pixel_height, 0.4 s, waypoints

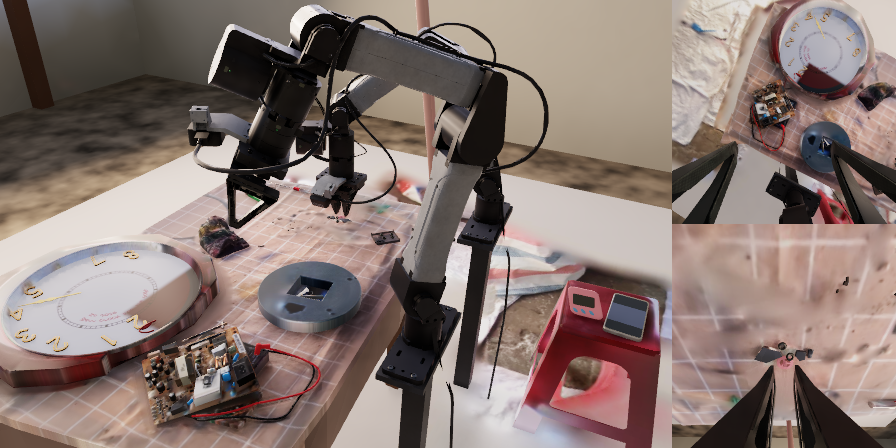R 10 622 1156, 0 100 0, -89 0 45, 22. L -131 348 676, -46 89 0, -2 -2 100, 98. Camera 644, 0 50 87, 100 1 0

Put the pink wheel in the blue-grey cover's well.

R342213012500500501501 L242200296500500500500
